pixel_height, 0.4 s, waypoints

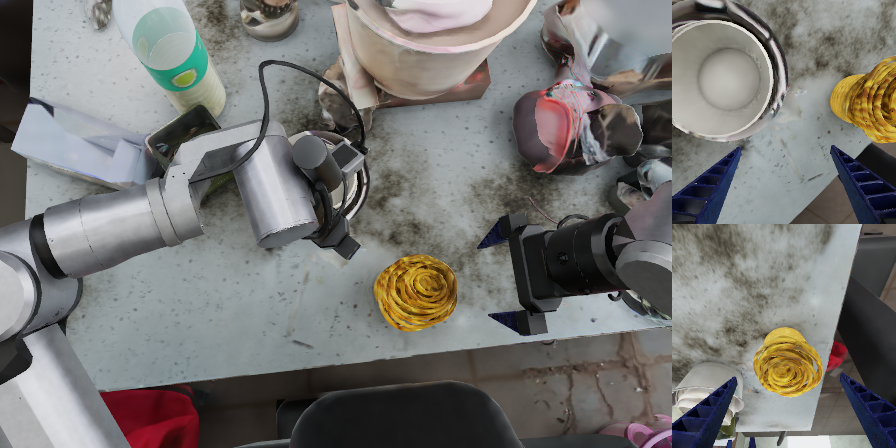R 238 740 76, -29 96 -3, 10 0 -99, 103. L -20 744 161, 21 98 8, 75 -11 -65, 92. Camera 914, 0 98 22, 100 0 0

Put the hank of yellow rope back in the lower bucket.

R490280174 L359284171516574492501
